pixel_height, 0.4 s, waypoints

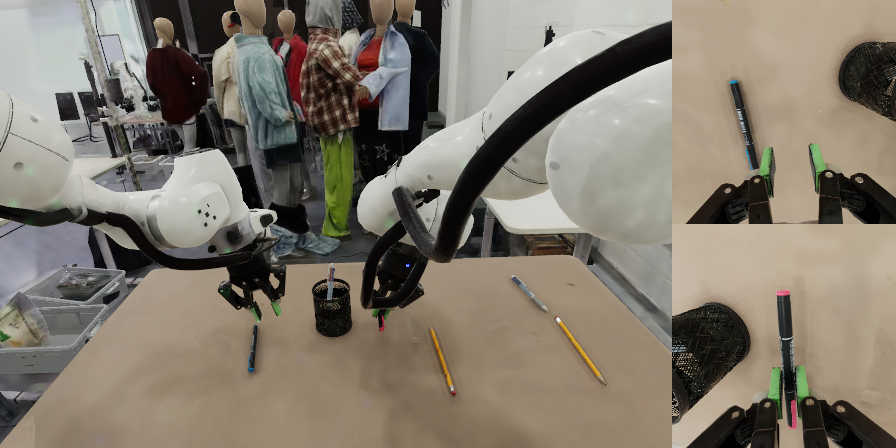R 60 532 677, -34 94 2, 94 34 -4, 10. L -171 490 640, 21 98 0, 98 -21 7, 31. Camera 579, -3 43 90, 100 7 0

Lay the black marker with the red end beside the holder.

R377320020500499500491 L258317066499497513499
